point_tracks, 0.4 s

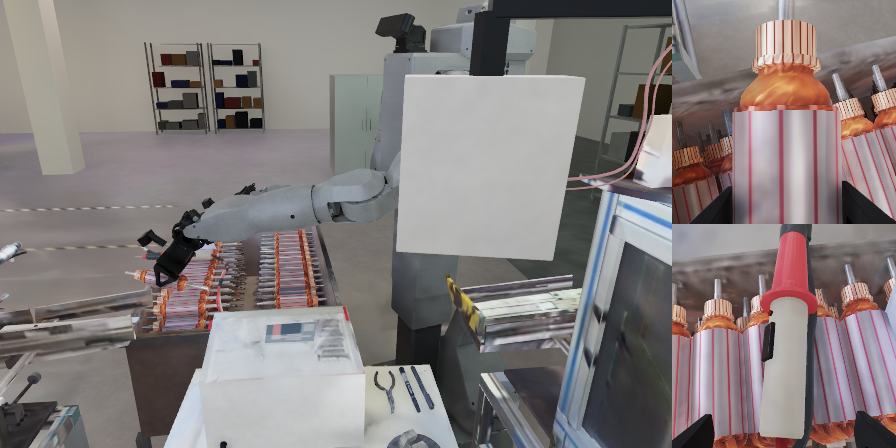R -438 47 1571, -72 66 21, -2 -33 94, 67. L -469 146 1228, -56 69 46, 15 -47 87, 48. Camera 747, 0 -94 -34
0: (233.6, 214.7, 1.545)
1: (207.3, 242.1, 1.529)
2: (213.3, 233.2, 1.612)
10: (181.8, 248.6, 1.173)
11: (169.9, 270.8, 1.258)
12: (158.0, 285.0, 1.199)

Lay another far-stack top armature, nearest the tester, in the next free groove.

0: (233.6, 214.7, 1.545)
1: (207.3, 242.2, 1.529)
2: (213.3, 233.2, 1.612)
10: (186.3, 246.8, 1.176)
11: (172.2, 273.0, 1.246)
12: (167.3, 277.1, 1.227)
